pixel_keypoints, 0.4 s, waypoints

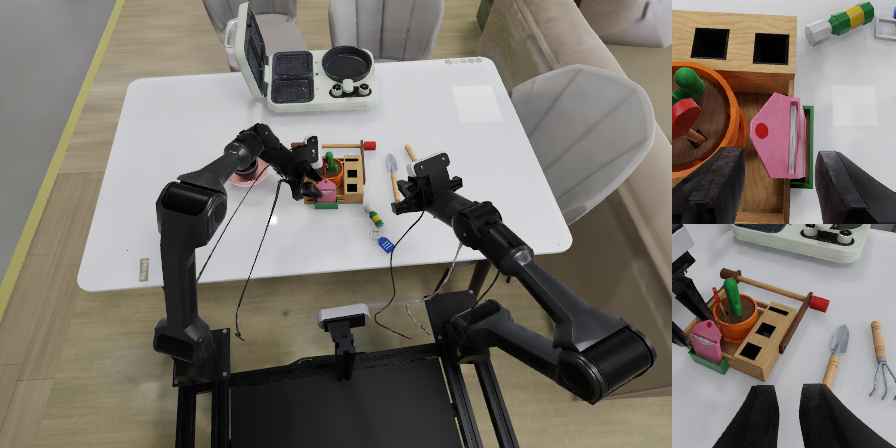R 154 -86 814, -37 -40 84, 90 -38 22, 10. L -50 -100 988, 58 39 72, 2 87 -49, 37. Camera 885, -1 -50 -87

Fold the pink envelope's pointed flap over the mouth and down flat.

R605469500566443501576437499 L451414481483461485483438481
